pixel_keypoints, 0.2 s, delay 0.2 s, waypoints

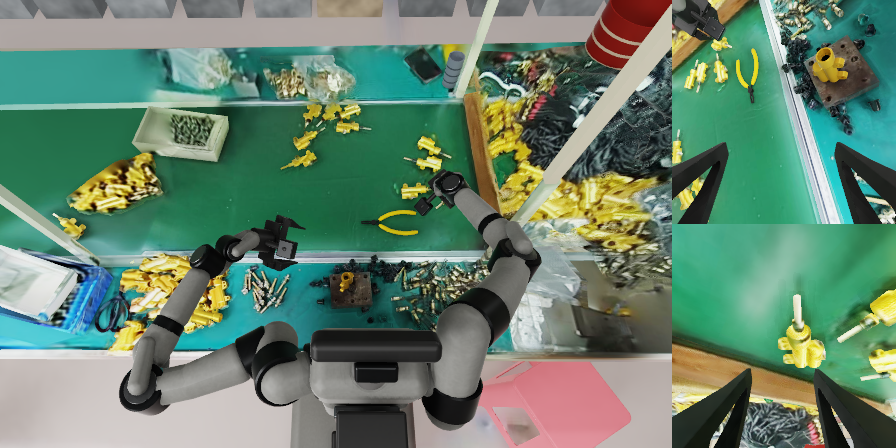R 362 -89 1305, 39 21 90, -55 -73 41, 51. L -104 56 1100, 74 14 65, -23 97 5, 89. Camera 1196, -1 -46 -89

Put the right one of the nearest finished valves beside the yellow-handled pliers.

R608437504620464507607443503 L424530512461567504468507509
